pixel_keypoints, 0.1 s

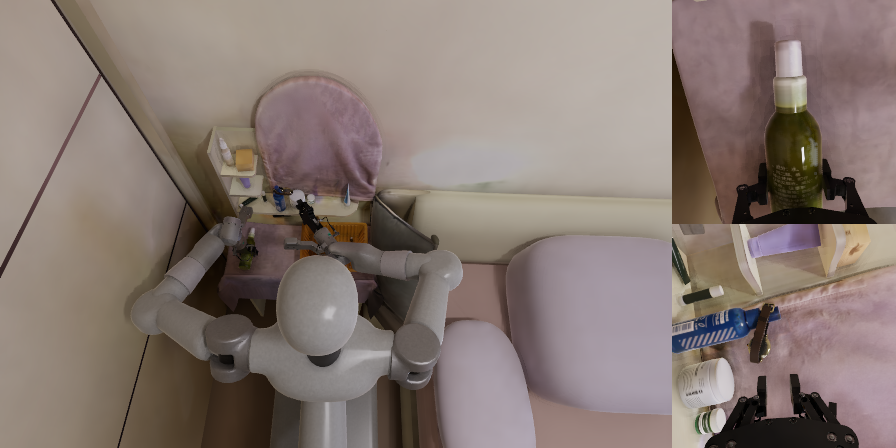R -132 -68 1339, -56 -73 39, 19 -58 -79, 21. L -356 117 1462, 0 36 93, 100 8 -3, 46. Camera 1381, 1 -47 -88

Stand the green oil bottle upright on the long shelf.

R491521476474489482477475477 L403528471413541474408541473
